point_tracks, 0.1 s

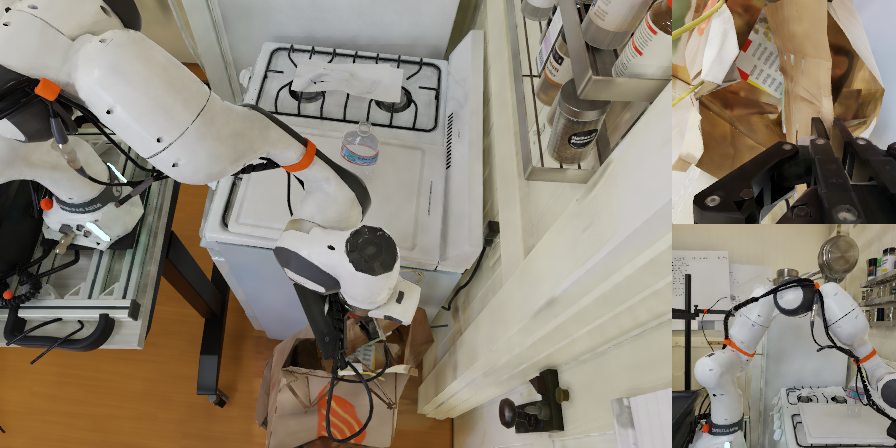R 45 182 909, 0 43 90, -39 -83 40, 9. Camera 909, 0 -46 -89
0: (361.9, 299.3, 0.800)
1: (361.7, 323.4, 0.903)
2: (355.7, 310.1, 0.914)

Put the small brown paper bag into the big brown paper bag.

0: (367.7, 314.9, 0.818)
1: (366.3, 336.3, 0.920)
2: (362.0, 326.9, 0.929)
